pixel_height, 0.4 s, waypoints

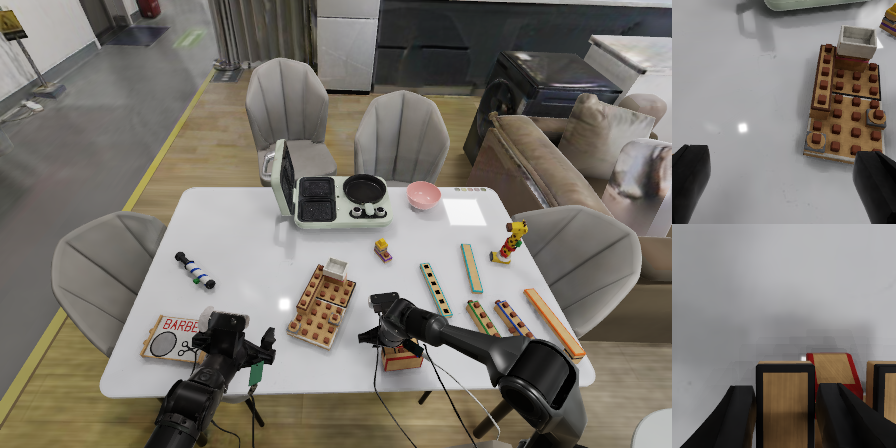R 153 823 367, 2 98 21, 99 -5 11, 30. L -166 648 310, 14 57 81, 98 3 -19, 75. Camera 875, 2 73 69, 100 -2 0

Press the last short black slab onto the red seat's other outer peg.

R394352025494500509487 L248330226500500500501
